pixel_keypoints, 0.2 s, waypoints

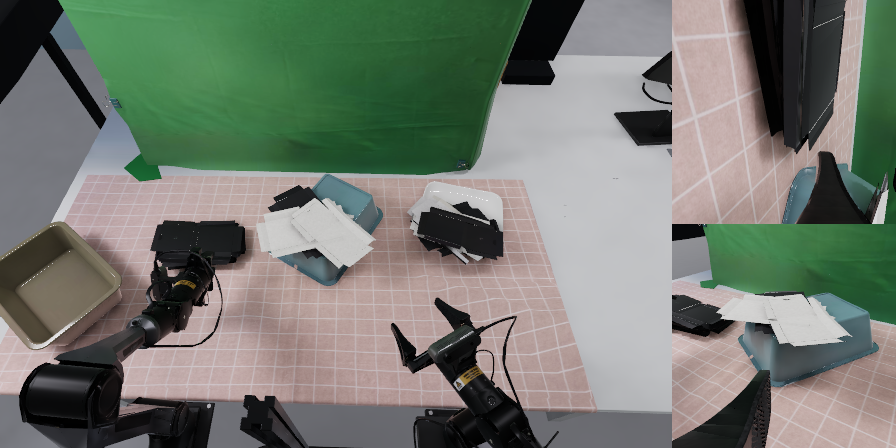R 160 182 748, -48 -62 61, 87 -41 27, 100. L -311 95 941, 6 -38 92, 8 -92 -39, 36. Camera 941, 0 -56 -83

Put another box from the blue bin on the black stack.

R624718499557661500606618499 L388618474415552456415585472
